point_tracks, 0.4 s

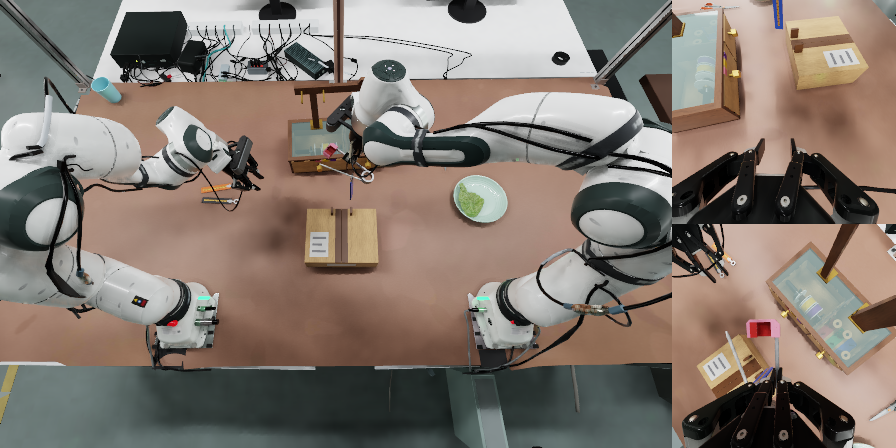R 54 -202 921, -15 31 94, 59 -74 34, 6. L -275 -146 1037, 50 39 78, -17 92 -35, 44. Camera 1027, -1 -37 -93
0: (362.2, 137.6, 0.809)
1: (350.8, 162.7, 0.917)
2: (355.5, 157.1, 0.926)
10: (232.4, 164.2, 0.944)
11: (256.0, 190.8, 1.026)
12: (260.9, 175.0, 1.048)

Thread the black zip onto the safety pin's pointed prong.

0: (362.2, 137.6, 0.808)
1: (351.3, 162.0, 0.918)
2: (354.9, 157.7, 0.925)
10: (215.5, 168.1, 0.931)
11: (234.8, 194.7, 1.025)
12: (239.1, 178.9, 1.048)
